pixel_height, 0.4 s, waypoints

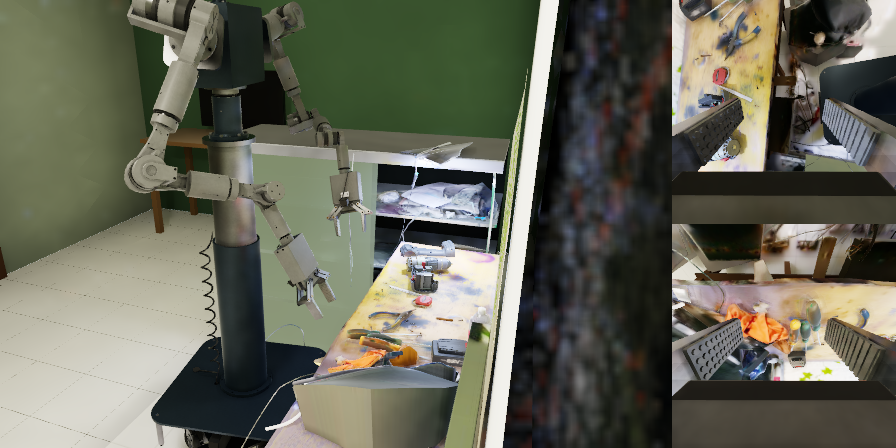R -24 645 1139, 48 87 -16, 33 -1 94, 81. L 50 602 1556, 11 87 -48, -94 25 25, 80. Base. Camera 757, 0 34 94, 100 0 0

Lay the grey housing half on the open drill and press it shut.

R326309112500500500500 L351234155500500500500 B520496506
